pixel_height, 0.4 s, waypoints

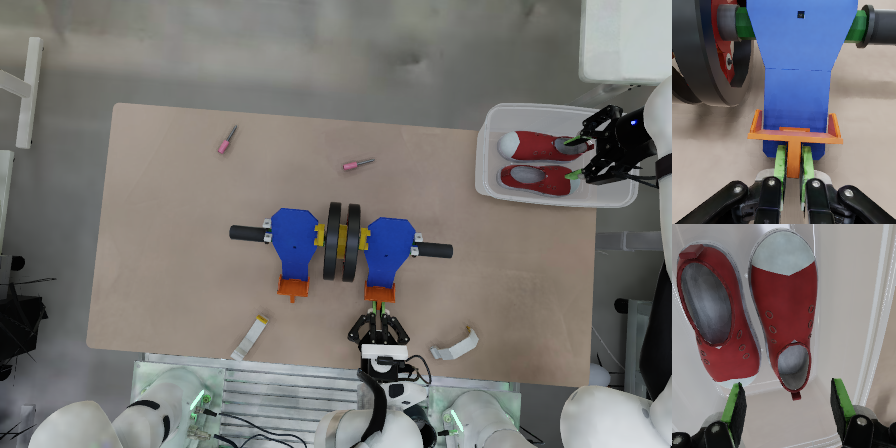R 484 687 166, -23 97 -13, -10 -16 -98, 67. L 95 769 -143, 8 54 84, 100 -1 -9, 9. Camera 819, 0 100 5, 100 0 0

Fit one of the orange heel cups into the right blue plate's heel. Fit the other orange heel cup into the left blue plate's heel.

R571160132500500500499 L378304044503500500491
